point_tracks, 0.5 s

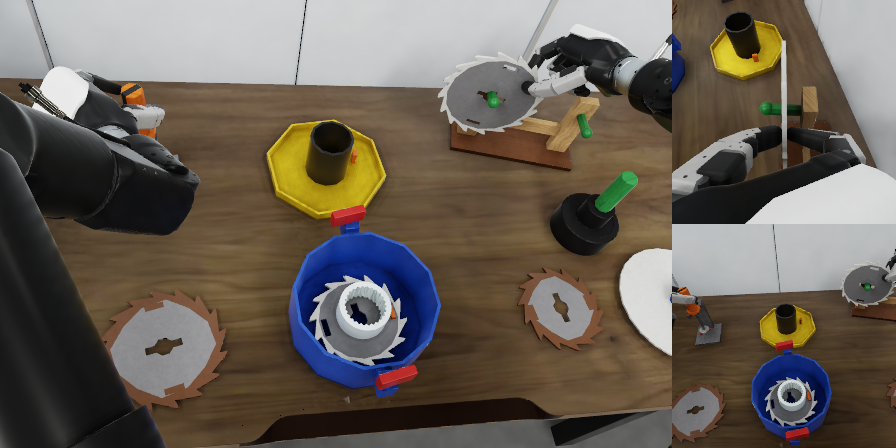R 280 -208 850, -80 29 52, 10 -80 59, 3, tips -5 132 176, -4 153 173, -14 122 115, -33 124 111, -52 127 109. L -244 -149 688, 25 -32 91, -87 -49 7, 43, tips 10 110 183, 8 172 178, 17 124 114, 36 124 110, 55 128 108. Camera 724, 14 -52 -84
0: (609.0, 48.1, 0.788)
1: (524.9, 89.7, 0.843)
2: (523.4, 79.4, 0.857)
3: (-0.005, 0.132, 0.176)
4: (-0.004, 0.153, 0.173)
5: (-0.014, 0.122, 0.115)
6: (-0.033, 0.124, 0.111)
7: (-0.052, 0.127, 0.109)
10: (64.6, 115.1, 0.578)
11: (110.9, 87.8, 0.690)
12: (155.3, 112.7, 0.686)
13: (0.010, 0.110, 0.183)
14: (0.008, 0.172, 0.178)
15: (0.017, 0.124, 0.114)
16: (0.036, 0.124, 0.110)
17: (0.055, 0.128, 0.108)

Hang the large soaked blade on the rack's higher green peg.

0: (608.4, 48.3, 0.789)
1: (525.7, 96.6, 0.835)
2: (522.0, 73.5, 0.867)
3: (-0.005, 0.129, 0.178)
4: (-0.004, 0.156, 0.175)
10: (65.2, 115.2, 0.579)
11: (125.8, 95.9, 0.689)
12: (141.7, 104.9, 0.687)
13: (0.009, 0.121, 0.179)
14: (0.007, 0.164, 0.176)
